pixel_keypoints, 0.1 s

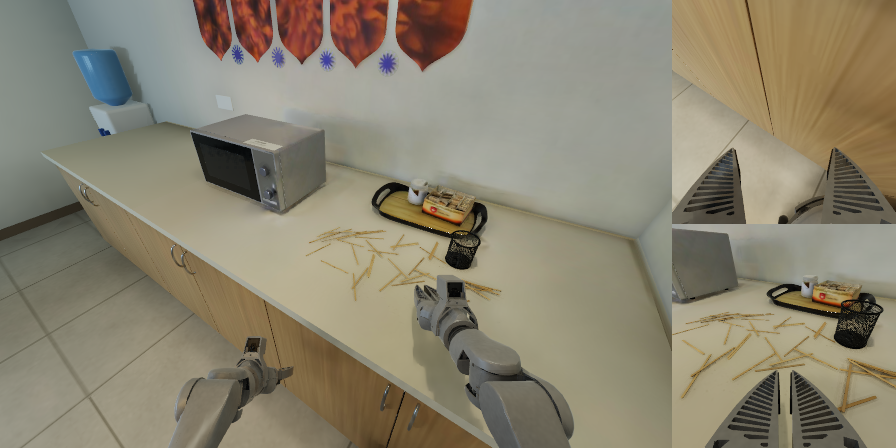R 235 179 737, 1 -13 99, 100 0 -1, 14. L -197 438 812, 3 38 93, 100 0 -3, 119. Base. Head 0 36. Camera 654, 0 -81 -59

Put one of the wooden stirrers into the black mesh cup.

R602627500581598500591598500 L423726500458718500412717500 B504497511
